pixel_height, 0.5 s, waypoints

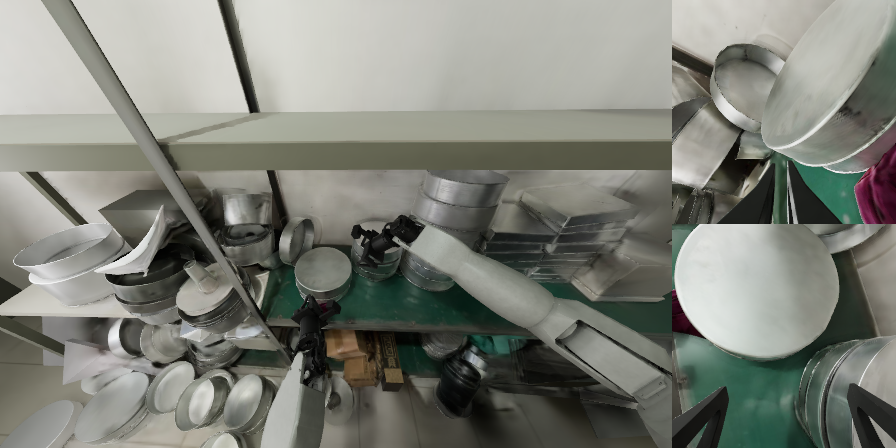R 90 510 498, -53 79 31, 28 -18 94, 85. L -99 598 373, -12 17 98, 55 83 -7, 9. Base. Camera 730, -1 60 80, 100 1 0

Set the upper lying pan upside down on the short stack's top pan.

R359258196500502498504 L301290140488499461491 B500500500
